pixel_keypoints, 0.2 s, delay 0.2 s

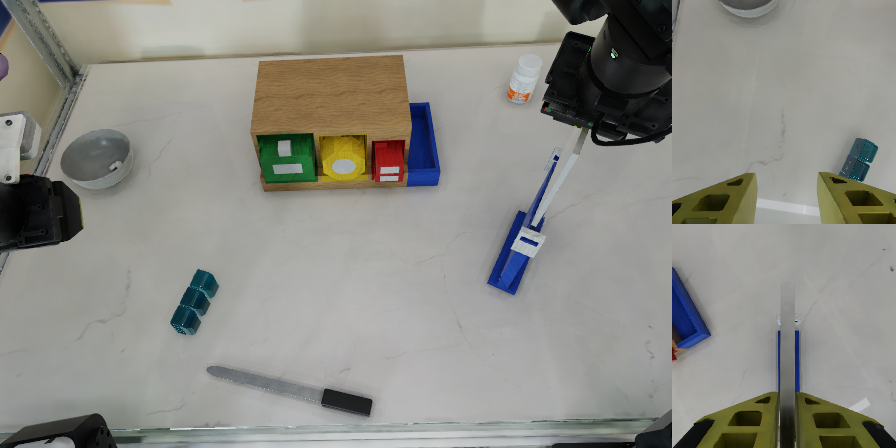R 254 -107 468, 29 9 95, 86 40 -30, 6. L -309 -4 506, -4 5 100, 99 -16 5, 29. Camera 619, -5 -54 -84

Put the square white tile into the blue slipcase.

R789277507743342504763352507 L141482500242490500192501500
